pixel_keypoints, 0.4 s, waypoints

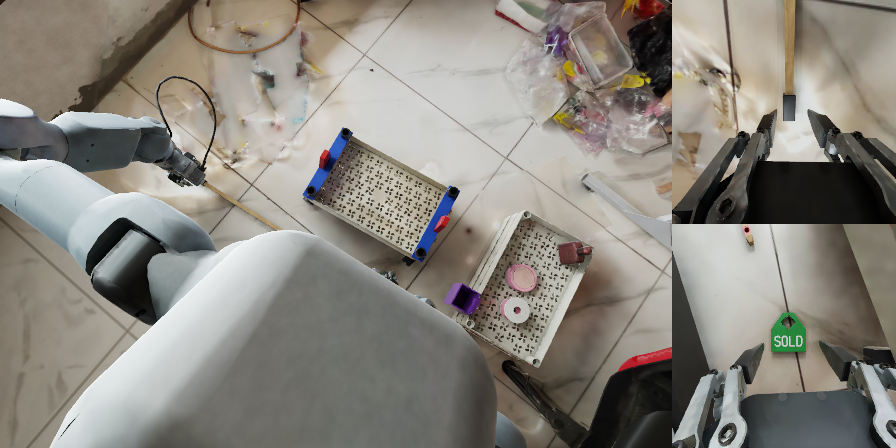R 103 173 1127, -23 -11 97, 74 -67 10, 79. L -431 -140 1175, 1 18 98, -53 83 -15, 43. Camera 1181, 0 -16 -99

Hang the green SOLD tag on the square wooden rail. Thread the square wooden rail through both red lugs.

R545604529525595528539576524 L348417526363439526366431520
